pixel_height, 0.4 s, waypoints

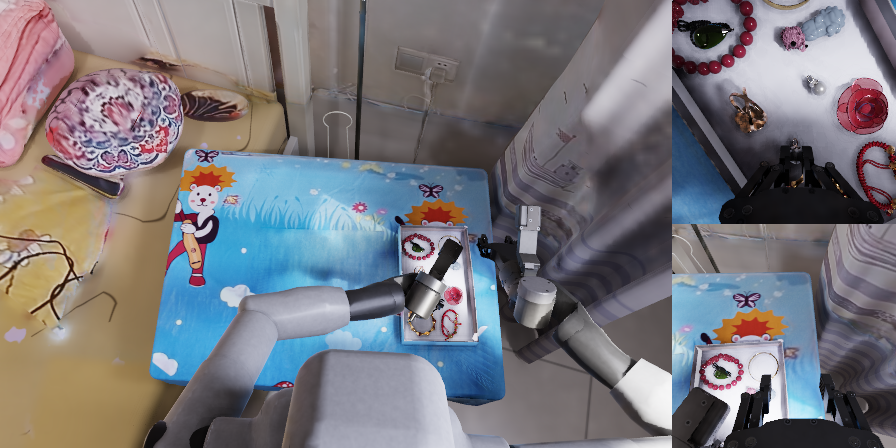R 360 1031 441, 5 67 74, 100 0 -6, 46. L 232 1222 374, 19 94 28, 83 0 -55, 11. Camera 1410, 1 91 42, 100 -1 0

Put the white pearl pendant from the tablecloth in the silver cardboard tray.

R496240379500500500501 L426297183500500500511
